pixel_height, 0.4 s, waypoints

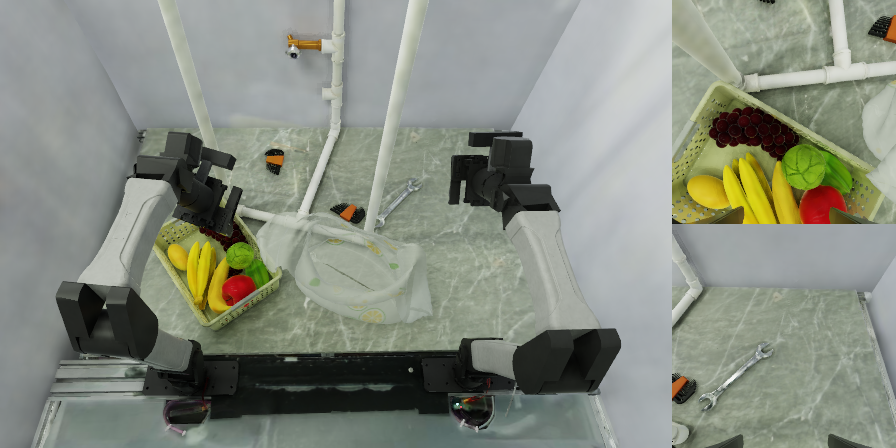R 311 721 520, -2 66 75, 100 -1 4, 74. L -247 774 452, 20 93 32, 93 -8 -37, 74. Camera 953, 2 86 52, 100 -3 0

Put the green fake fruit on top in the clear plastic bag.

L222239154485510498500
